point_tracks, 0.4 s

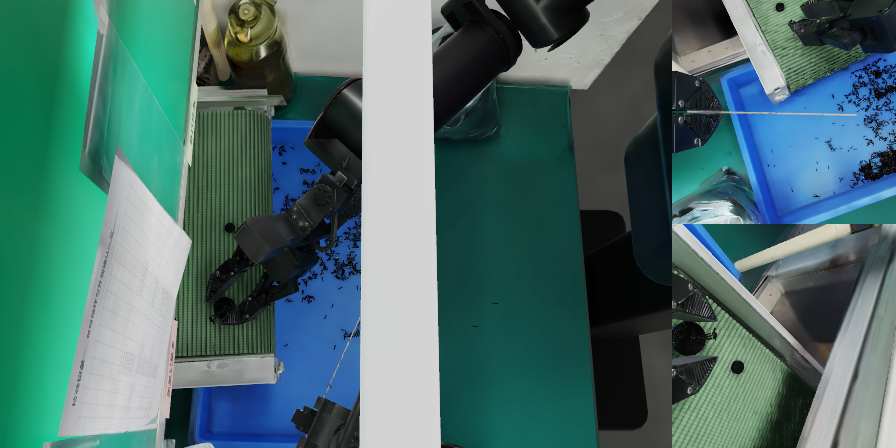R -159 117 899, -66 61 43, -59 -78 21, 31. L -24 234 751, -25 18 95, 88 46 15, 1. Camera 1122, 0 -25 -97
0: (275.8, 256.6, 0.847)
1: (232.6, 321.9, 0.893)
2: (212.6, 292.4, 0.904)
10: (342.1, 437.5, 0.637)
11: (323.5, 427.0, 0.753)
12: (307.4, 419.4, 0.750)

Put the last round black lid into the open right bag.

0: (303.2, 260.7, 0.842)
1: (258.1, 328.4, 0.881)
2: (240.5, 305.9, 0.891)
10: (342.2, 437.6, 0.637)
11: (322.9, 426.8, 0.752)
12: (307.9, 419.7, 0.750)
